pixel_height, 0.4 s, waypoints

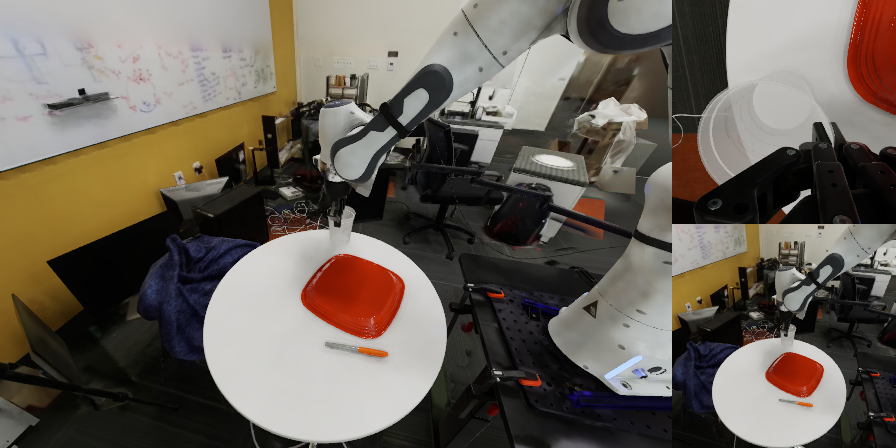R 21 438 640, 4 99 9, -28 10 -96, 5. Camera 539, 2 57 82, 100 -3 0

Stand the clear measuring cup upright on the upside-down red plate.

R338214136500500500495
